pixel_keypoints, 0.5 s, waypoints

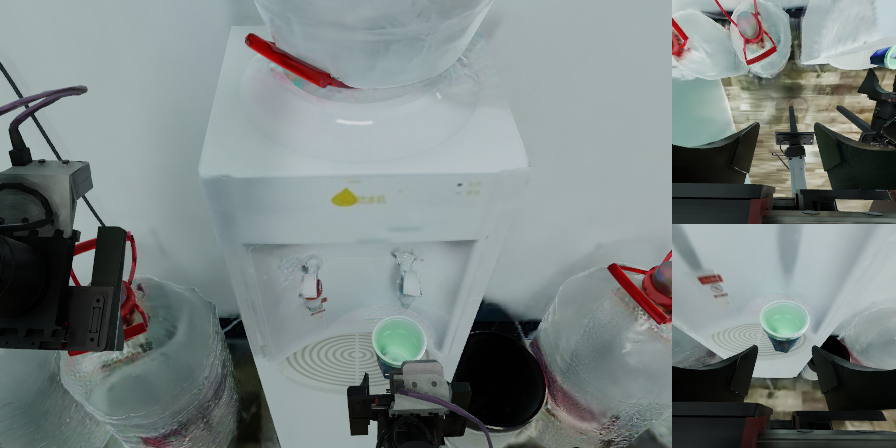R 86 205 678, -1 -68 73, 100 -5 -3, 86. L -246 101 472, 2 26 97, 100 3 -3, 87. Camera 1168, -2 -65 -76

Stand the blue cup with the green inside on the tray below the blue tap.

R582892416529765427619767425 L146651500
